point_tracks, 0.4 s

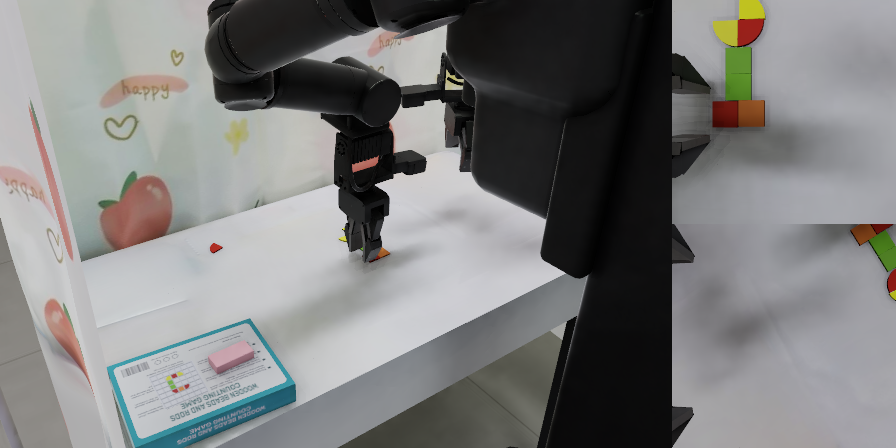R 245 -119 1285, 0 86 51, -9 -51 85, 106. L 49 45 1173, 1 86 52, 57 42 -70, 35. Camera 674, 0 -86 -52
0: (464.5, 107.7, 1.223)
1: (466.4, 178.7, 1.231)
2: (450.4, 151.5, 1.339)
10: (363.8, 190.8, 1.111)
11: (371.9, 255.5, 1.154)
12: (353.7, 242.0, 1.192)

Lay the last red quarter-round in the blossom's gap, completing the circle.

0: (464.5, 107.6, 1.223)
1: (466.5, 178.6, 1.231)
2: (450.4, 151.5, 1.339)
10: (340.6, 183.9, 1.111)
11: (348.6, 249.3, 1.152)
12: (332.5, 235.1, 1.193)
